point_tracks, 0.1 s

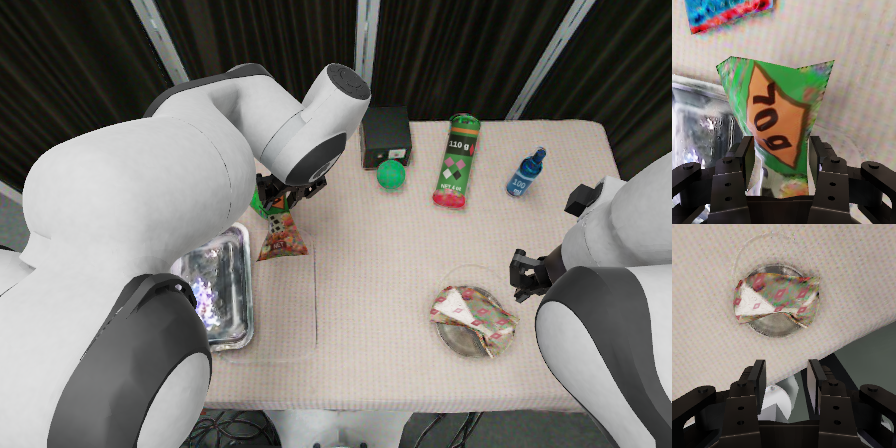R 272 101 588, -1 42 91, 88 44 -19, 30. L -109 -44 851, -39 46 80, 88 -7 47, 38. Camera 879, 1 -39 -92
0: (585.6, 270.7, 0.479)
1: (520.4, 290.5, 0.593)
2: (556.3, 308.0, 0.584)
10: (299.8, 167.1, 0.755)
11: (293.6, 200.9, 0.865)
12: (265.6, 202.3, 0.838)

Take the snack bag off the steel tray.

0: (584.6, 267.3, 0.483)
1: (519.3, 288.8, 0.596)
2: (556.5, 300.5, 0.590)
10: (324.8, 150.4, 0.782)
11: (306.3, 186.1, 0.881)
12: (297.2, 186.4, 0.871)
